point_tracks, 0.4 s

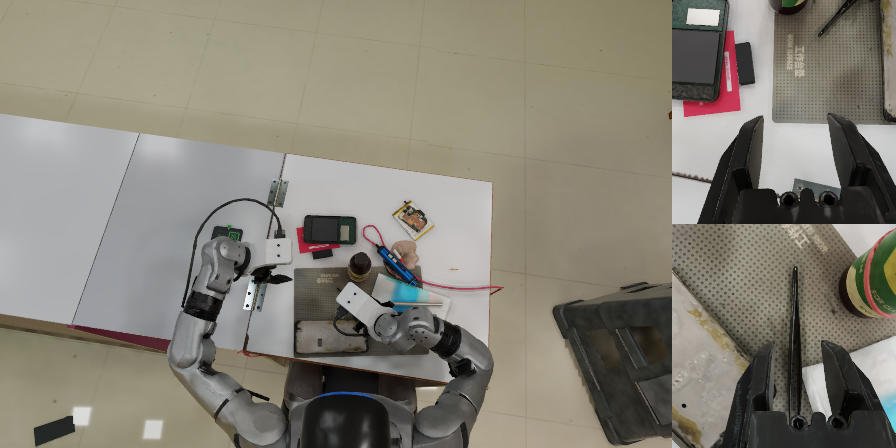R 52 181 983, -38 -15 91, 62 -77 13, 31. L -104 96 952, 65 23 72, 8 93 -36, 43. Camera 1017, 2 -35 -94
0: (385.2, 325.0, 0.874)
1: (352.2, 314.7, 0.980)
2: (366.4, 296.4, 0.987)
10: (242.9, 258.9, 0.865)
11: (288.3, 282.8, 0.941)
12: (287.1, 254.4, 0.964)

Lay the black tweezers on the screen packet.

0: (384.5, 324.5, 0.877)
1: (351.6, 314.1, 0.984)
2: (365.6, 296.1, 0.990)
10: (242.9, 258.9, 0.866)
11: (288.2, 283.0, 0.941)
12: (287.1, 254.2, 0.964)
